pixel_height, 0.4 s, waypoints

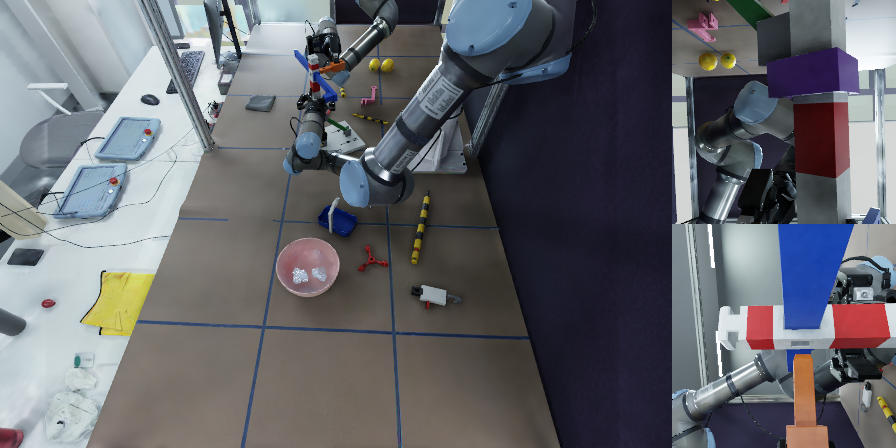R -7 666 1194, 14 0 -99, 1 100 0, 27. L -74 730 1124, 9 0 100, -100 1 9, 57. Camera 1016, -1 82 58, 100 2 0

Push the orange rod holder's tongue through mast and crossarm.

R336066350500500500473 L319092286500500500501
